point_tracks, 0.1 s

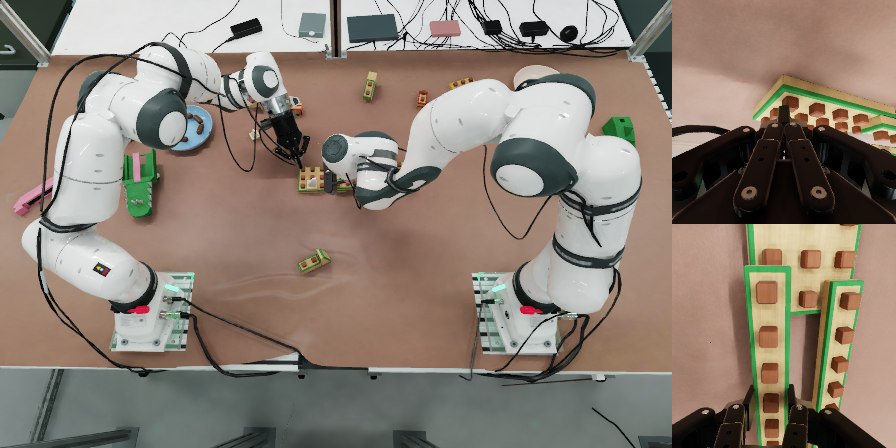R 101 -132 1207, 28 13 95, -2 -99 14, 31. L -120 -196 1247, 32 86 40, 89 -41 19, 0. Camera 1087, -2 -42 -91
0: (359.1, 173.2, 1.093)
1: (367.6, 190.7, 1.204)
2: (367.1, 175.2, 1.211)
10: (286.5, 130.3, 1.199)
11: (302.6, 163.8, 1.249)
12: (297.1, 166.1, 1.245)

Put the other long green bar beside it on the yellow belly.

0: (366.7, 175.1, 1.097)
1: (374.4, 187.8, 1.210)
2: (374.3, 181.7, 1.213)
10: (287.6, 134.9, 1.218)
11: (303.8, 167.5, 1.269)
12: (298.4, 169.9, 1.265)
